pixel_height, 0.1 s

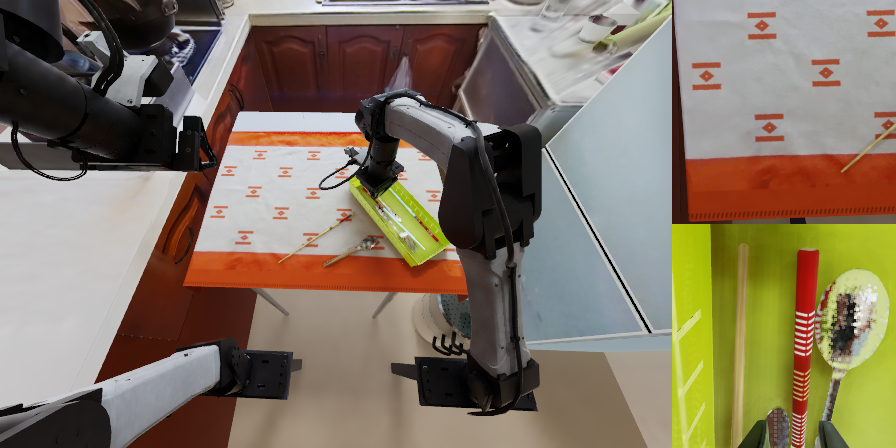R 100 515 386, 2 100 -2, 78 0 62, 18. L -237 248 252, 2 89 46, 100 -1 -4, 98. Camera 558, -2 87 49, 100 2 0

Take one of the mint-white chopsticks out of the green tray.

R376194039501501501499 L176159310
